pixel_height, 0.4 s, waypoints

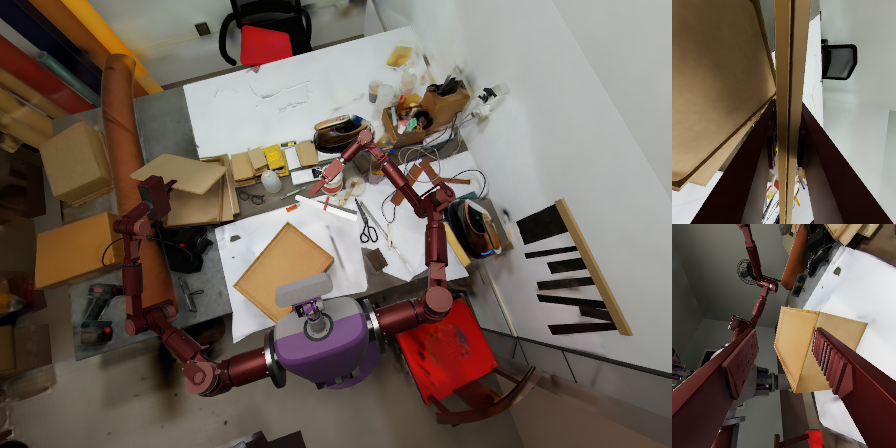R -92 1102 386, -69 26 -67, 0 94 35, 46. L -691 1170 447, 18 62 77, 14 -79 60, 10. Camera 1417, 0 97 23, 100 0 0

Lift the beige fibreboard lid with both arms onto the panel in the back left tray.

R313192315500500500501 L175185222505480505490
